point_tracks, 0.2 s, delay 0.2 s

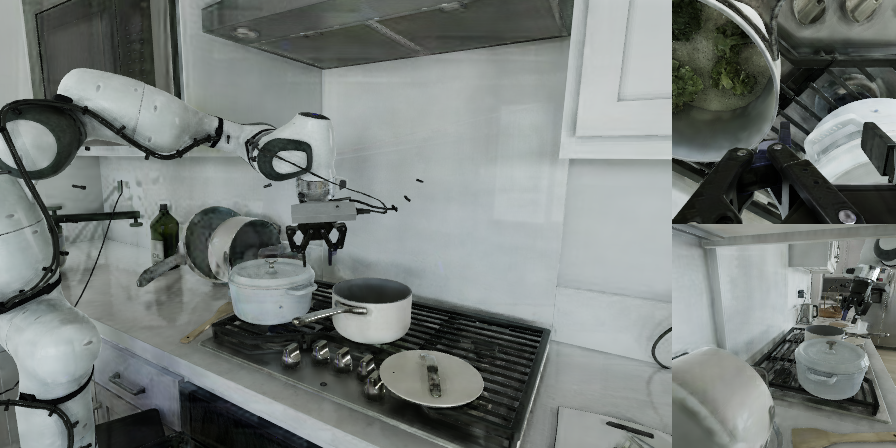R -46 91 962, 1 92 40, -99 6 -12, 55. Camera 489, 0 -99 -17
0: (315.6, 215.8, 0.915)
1: (332.6, 260.8, 0.967)
2: (301.4, 263.1, 0.958)

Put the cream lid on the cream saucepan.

0: (335.5, 216.9, 0.889)
1: (353.7, 265.0, 0.930)
2: (321.4, 267.5, 0.924)
